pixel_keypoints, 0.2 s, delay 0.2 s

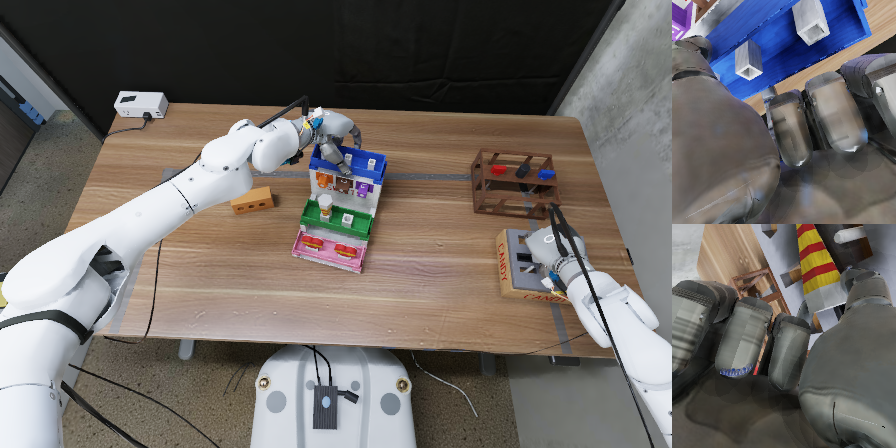R 471 75 819, 58 24 78, 5 94 -33, 32, tips -63 -144 230, -62 -186 231, -28 -145 132, -7 -147 129, 13 -153 122. L 32 -149 835, 17 49 86, 25 -86 44, 52, tips -72 138 219, -74 203 220, -33 152 123, -12 153 120, 8 159 113. Camera 848, 0 -46 -89

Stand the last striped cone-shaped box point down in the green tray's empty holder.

R698534500703538497706560504 L507351504517393500511422507t500500500
